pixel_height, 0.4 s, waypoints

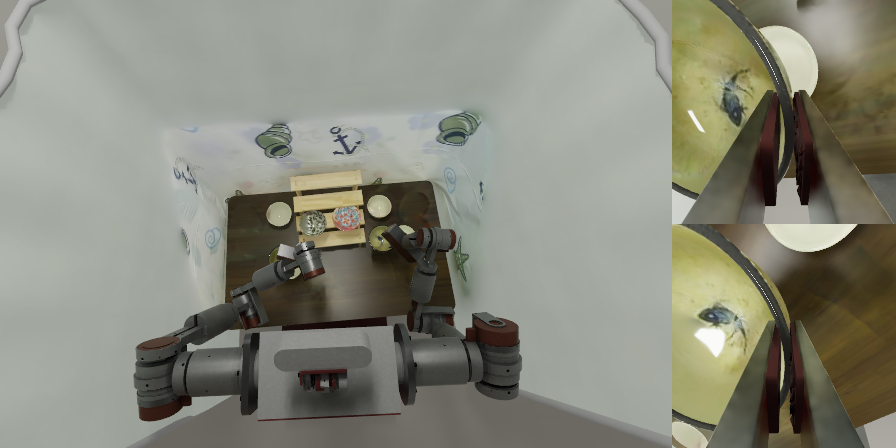R 208 1255 324, -16 97 15, 70 22 -68, 3. L -175 1238 260, -22 97 5, 95 23 -22, 6. Camera 1425, -1 95 32, 100 1 0

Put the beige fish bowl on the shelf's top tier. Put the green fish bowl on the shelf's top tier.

R379221247501508500497 L301233262500551499494
